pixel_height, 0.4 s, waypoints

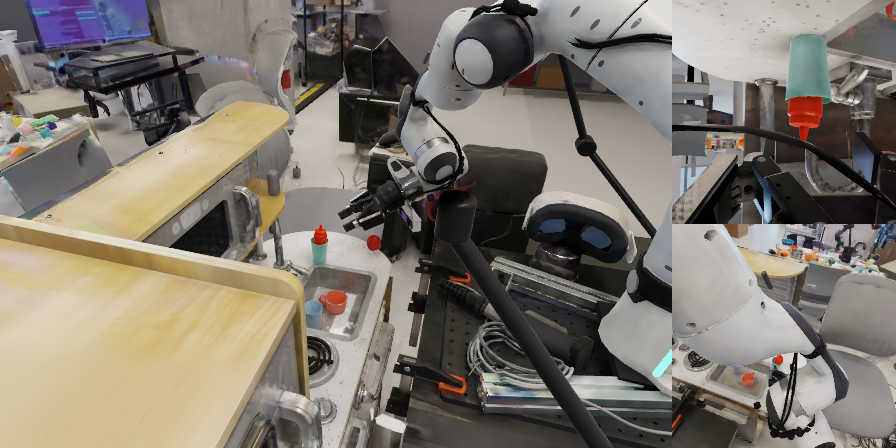R 23 567 950, -87 46 -18, 20 -1 -98, 61. Camera 747, 0 52 86, 100 0 0

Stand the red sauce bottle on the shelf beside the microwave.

R326232155501500500501
